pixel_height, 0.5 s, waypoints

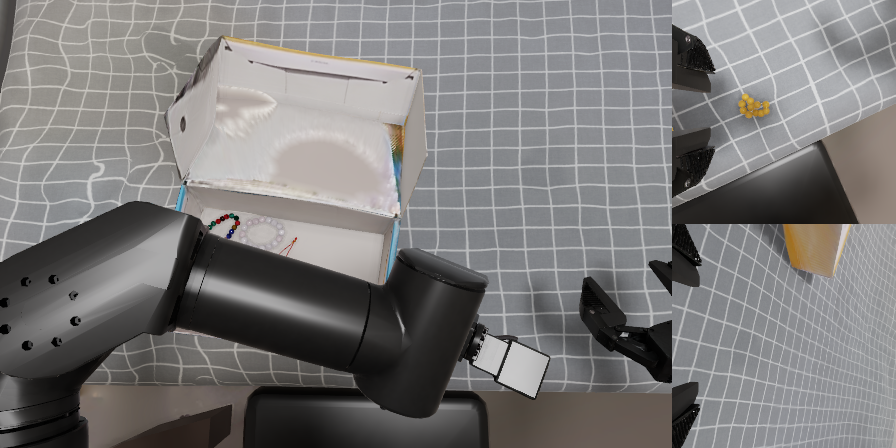R 354 668 77, -18 59 79, 97 -2 24, 82. L 115 728 -12, 18 98 -5, -43 3 -90, 33. Camera 856, -5 98 20, 100 5 0

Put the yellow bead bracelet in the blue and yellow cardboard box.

L450335050500508498501
